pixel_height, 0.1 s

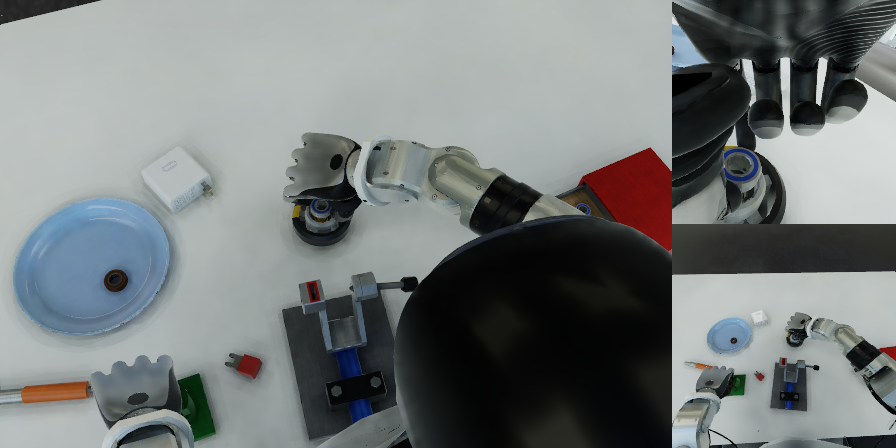R -16 671 416, 1 100 7, 91 2 -42, 25, tips -5 -72 135, -6 -110 134, 5 -76 88, 19 -80 85, 30 -85 75. L -167 675 184, 0 100 -1, -36 1 93, 26, tips -2 77 135, -4 117 134, 7 79 84, 22 81 85, 36 82 77. Camera 714, 0 86 50, 100 0 0

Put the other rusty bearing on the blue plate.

R323208037501500500475t500500500i500499500l500500500 L166409039500500500505r500500500
